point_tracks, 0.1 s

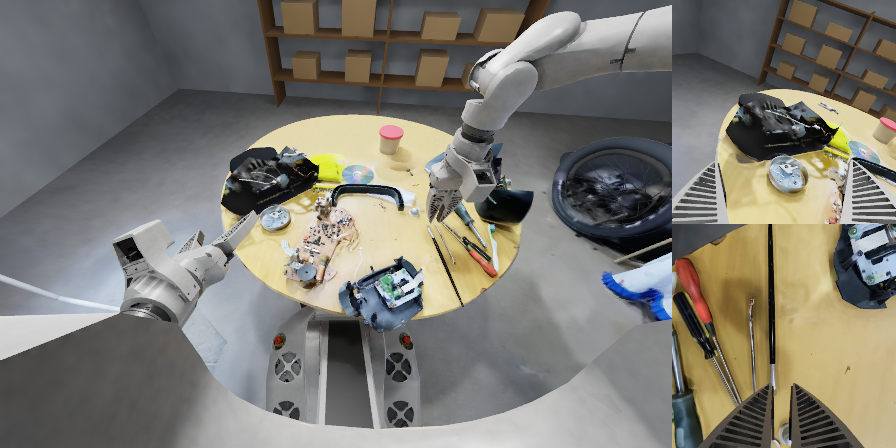R 265 -18 657, -1 64 77, -100 6 -6, 16. L -229 5 515, 1 -47 88, 94 -30 -17, 119. Base. Head 0 50. Camera 572, 0 -64 -77
0: (452.2, 182.7, 0.564)
1: (441.9, 216.8, 0.658)
2: (428.7, 217.6, 0.655)
10: (197.0, 260.6, 0.409)
11: (255.7, 215.9, 0.503)
12: (198.4, 236.1, 0.527)
base: (0.000, 0.000, 0.000)
head: (0.000, 0.874)

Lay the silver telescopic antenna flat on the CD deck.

0: (464.3, 185.6, 0.565)
1: (452.8, 219.3, 0.659)
2: (439.9, 220.5, 0.656)
10: (196.9, 260.5, 0.408)
11: (255.6, 215.9, 0.503)
12: (198.3, 236.1, 0.527)
base: (0.000, 0.000, -0.001)
head: (0.000, 0.871)
